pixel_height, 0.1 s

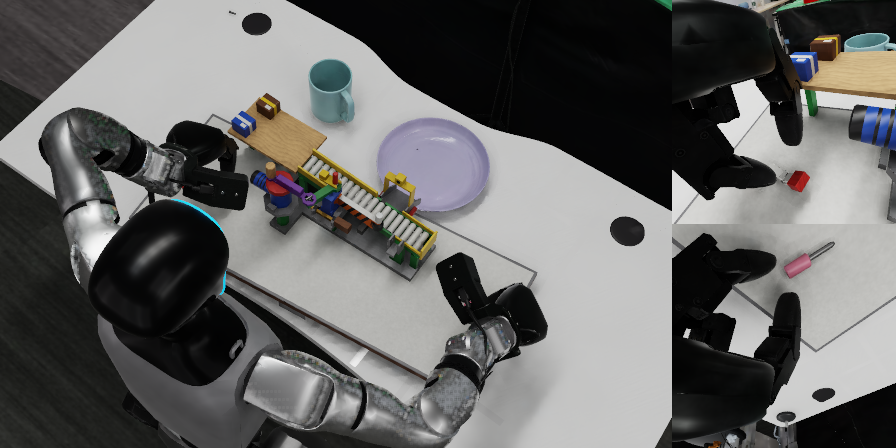R 229 1311 612, -37 85 37, 72 1 69, 23, tips -9 68 131, -7 101 128, -48 45 62. L -187 1272 821, 7 100 -1, -58 4 -81, 27, tips 5 -71 131, 6 -102 130, -40 -46 63. Camera 1383, 0 86 50, 100 0 0

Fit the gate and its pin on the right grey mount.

R484310073500500500506t500501500i500499500 L216181106503503509506t500500500i500501500
